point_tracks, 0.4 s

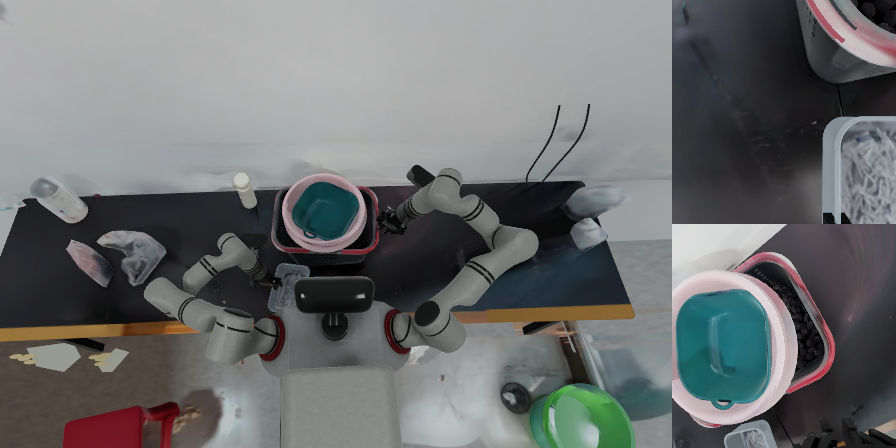R 143 13 1148, -30 28 91, 83 55 10, 13. L -216 219 1354, 22 48 85, 96 3 -27, 3. Camera 1435, 0 -45 -89
0: (402.9, 216.2, 1.039)
1: (379.8, 225.4, 1.146)
2: (388.7, 231.5, 1.150)
10: (261.0, 274.0, 1.253)
11: (277.3, 287.1, 1.351)
12: (271.2, 286.5, 1.357)

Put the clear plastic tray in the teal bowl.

0: (402.9, 216.2, 1.039)
1: (379.9, 225.5, 1.146)
2: (388.5, 231.4, 1.150)
10: (254.6, 261.2, 1.164)
11: (272.3, 274.9, 1.265)
12: (266.6, 275.0, 1.269)
